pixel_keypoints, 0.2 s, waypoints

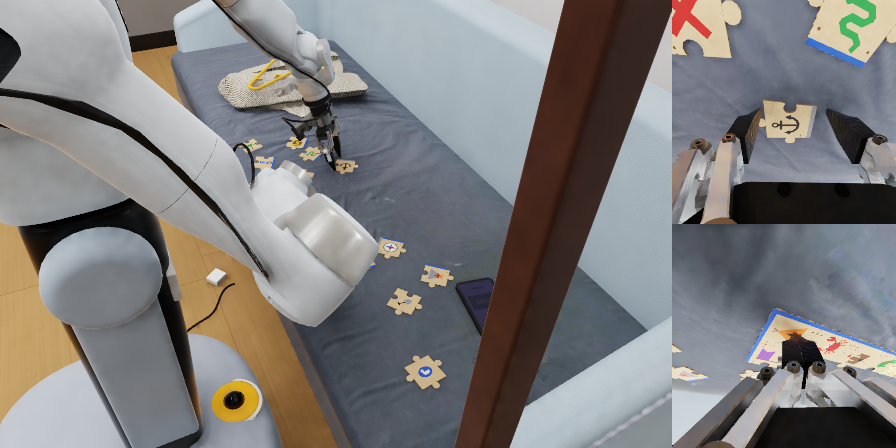R -7 88 1157, 31 44 84, -78 -39 49, 0. L 1 -165 1456, 27 77 58, 19 -64 75, 65. Camera 823, -1 -77 -64

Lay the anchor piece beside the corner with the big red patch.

R477529500 L488346499505392501497421497
